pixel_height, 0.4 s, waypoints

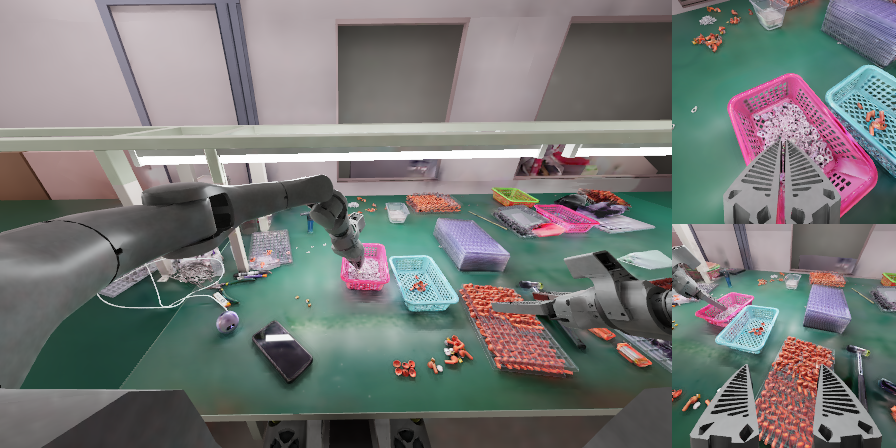R 444 438 409, -19 68 71, 97 0 26, 118. L 75 524 664, 28 87 41, 82 0 -57, 5. Base. Camera 570, -1 47 88, 100 1 0

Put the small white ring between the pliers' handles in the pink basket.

R517301131500500500500 L359266040500500500495 B500500500
